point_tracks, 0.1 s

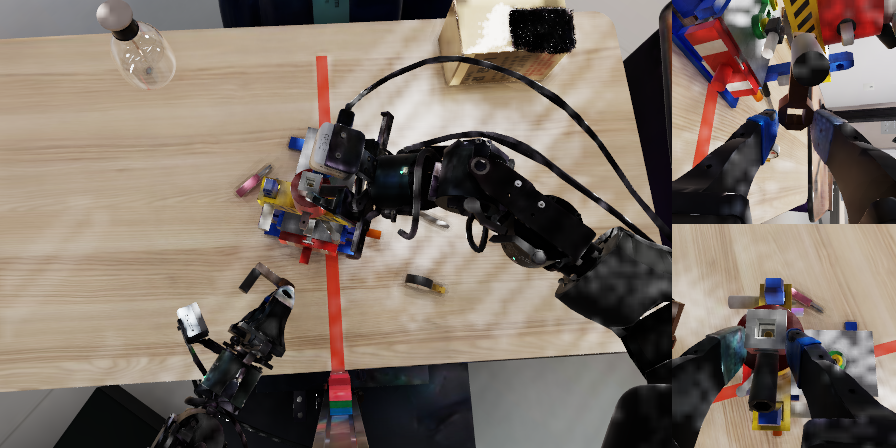R -25 -47 560, -75 -4 66, 24 -94 23, 24. L -67 88 614, 48 -79 39, 35 -23 -91, 22. Camera 750, 1 -22 -98
0: (399.5, 182.6, 0.481)
1: (310.1, 202.0, 0.555)
2: (319.4, 167.9, 0.565)
10: (233.1, 375.4, 0.567)
11: (289.2, 289.9, 0.595)
12: (281.1, 293.2, 0.633)

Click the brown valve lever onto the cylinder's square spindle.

0: (400.1, 180.6, 0.482)
1: (313.6, 190.9, 0.559)
2: (317.8, 175.4, 0.564)
10: (248.1, 372.4, 0.567)
11: (290.4, 281.3, 0.596)
12: (288.5, 283.4, 0.615)
